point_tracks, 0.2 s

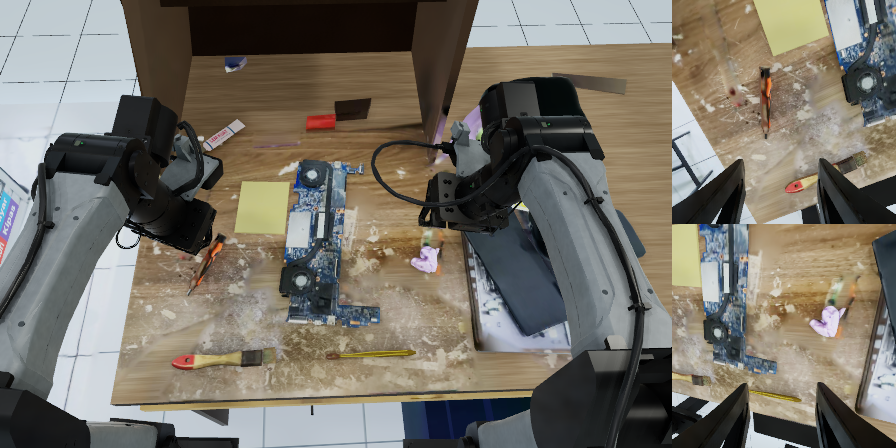R 150 -6 680, -32 29 90, 95 11 30, 46. L -212 12 676, 6 28 96, 93 33 -16, 49. Camera 787, 1 -48 -88
0: (489.2, 190.7, 0.572)
1: (418.4, 217.3, 0.670)
2: (458.4, 222.3, 0.690)
10: (154.0, 206.1, 0.561)
11: (211.5, 240.5, 0.671)
12: (169.3, 224.7, 0.682)

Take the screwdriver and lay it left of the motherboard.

done
